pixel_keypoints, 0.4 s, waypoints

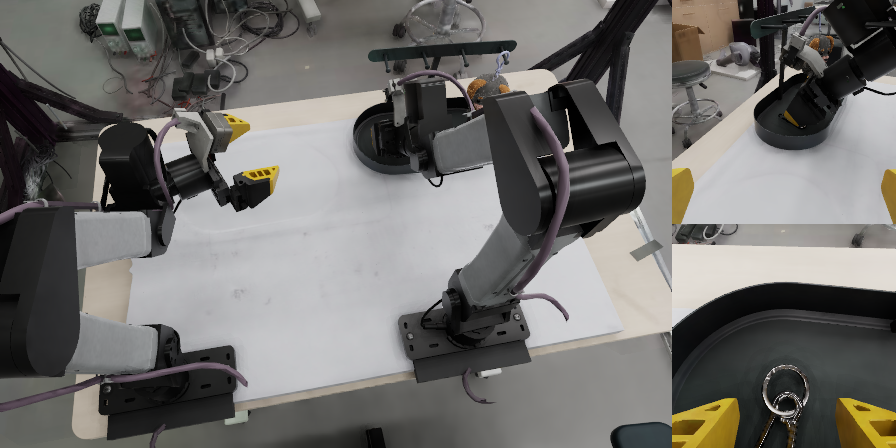R 113 -178 826, -18 -34 93, 97 -21 11, 46. L -122 -115 660, 84 -42 35, 54 75 -39, 93. Camera 696, 0 -45 -89

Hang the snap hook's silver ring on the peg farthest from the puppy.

R574369523537365522572355523 L347434500440429498404351501
